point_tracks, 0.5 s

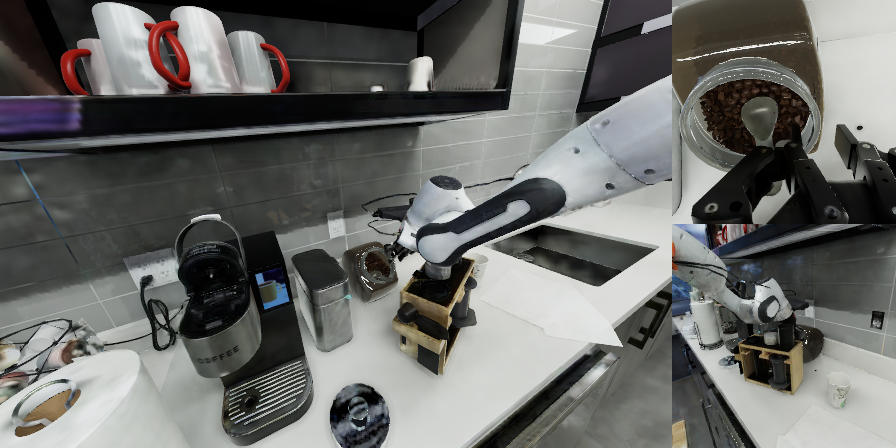R 210 123 742, -13 64 75, 96 -12 27, 36. Camera 550, -11 -94 -34
0: (408.8, 238.7, 0.652)
1: (388.4, 260.0, 0.735)
2: (402.3, 257.5, 0.750)

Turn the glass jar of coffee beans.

0: (406.5, 242.5, 0.665)
1: (386.8, 262.9, 0.748)
2: (400.5, 260.3, 0.763)
